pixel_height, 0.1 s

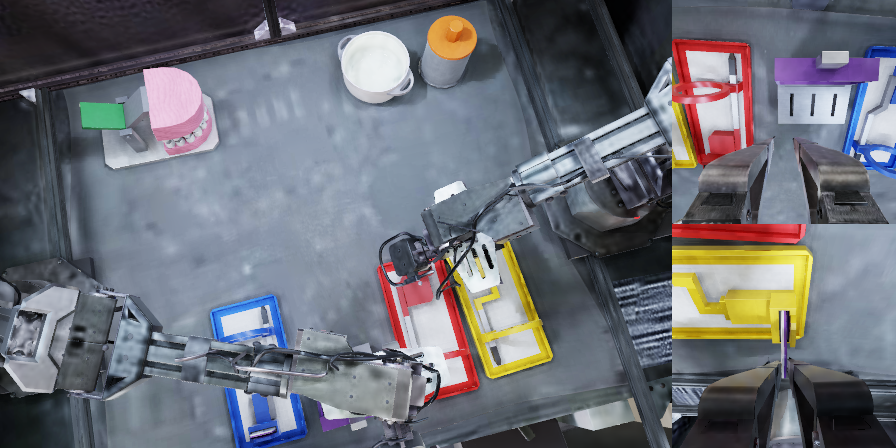R 226 799 177, 47 87 13, -28 1 96, 3. L 47 747 -9, -2 100 7, -96 0 -29, 15. Camera 887, 0 97 24, 100 1 0

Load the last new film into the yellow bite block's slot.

R490239083500500499497 L374366140500500500501
